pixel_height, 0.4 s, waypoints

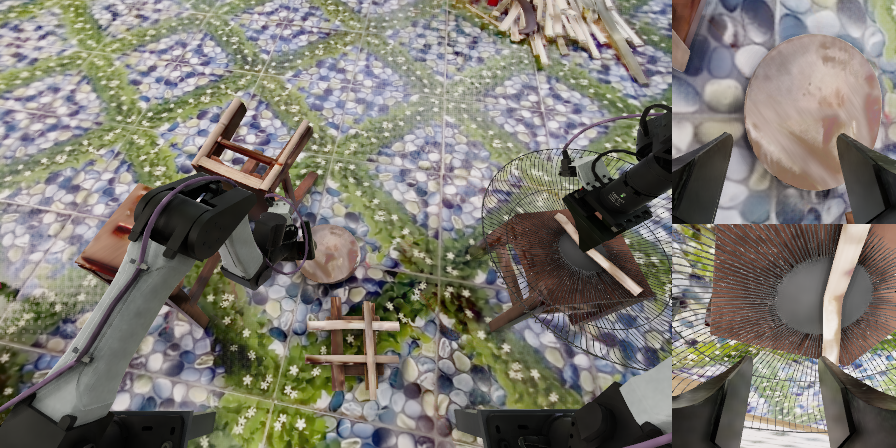R 509 540 259, 0 100 1, 91 0 42, 53. L -101 776 355, 31 65 69, 95 -29 -15, 86. Camera 875, 0 88 47, 100 0 0

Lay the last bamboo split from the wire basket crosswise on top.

R610240317498491499499 L299244099500500500501
